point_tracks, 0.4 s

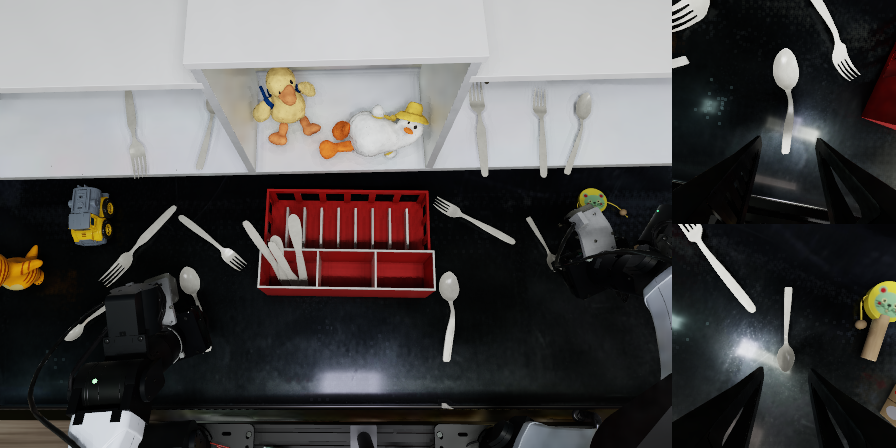R 399 65 800, -11 -4 99, 92 -37 9, 43. L -245 164 769, 3 -9 100, 95 -31 -5, 54. Camera 848, -2 -27 -96
0: (618.7, 271.6, 0.681)
1: (552.8, 268.7, 0.797)
2: (584.9, 254.8, 0.803)
10: (158.0, 349.5, 0.649)
11: (208.6, 316.9, 0.767)
12: (166.6, 330.5, 0.770)

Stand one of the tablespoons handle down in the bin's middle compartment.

0: (618.7, 271.5, 0.681)
1: (552.6, 268.8, 0.797)
2: (585.0, 254.7, 0.803)
10: (150.5, 270.3, 0.681)
11: (202.5, 281.9, 0.795)
12: (160.2, 297.5, 0.790)
